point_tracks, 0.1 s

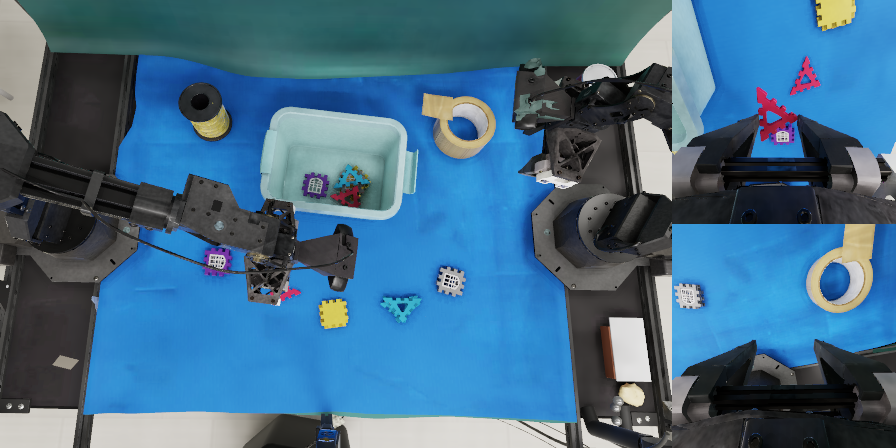R 303 -116 676, -24 16 96, 19 -96 21, 60. L -98 57 699, -5 21 98, -13 97 -22, 41. Camera 819, 2 -21 -98
0: (587.9, 121.4, 0.561)
1: (524.5, 174.7, 0.668)
2: (529.5, 128.1, 0.684)
10: (269.1, 247.0, 0.582)
11: (273.3, 277.3, 0.693)
12: (279.4, 240.5, 0.706)

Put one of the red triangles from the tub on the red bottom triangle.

0: (587.8, 121.5, 0.561)
1: (524.5, 174.9, 0.667)
2: (529.5, 128.0, 0.684)
10: (260.0, 279.0, 0.615)
11: (263.8, 300.4, 0.726)
12: (273.0, 269.5, 0.738)
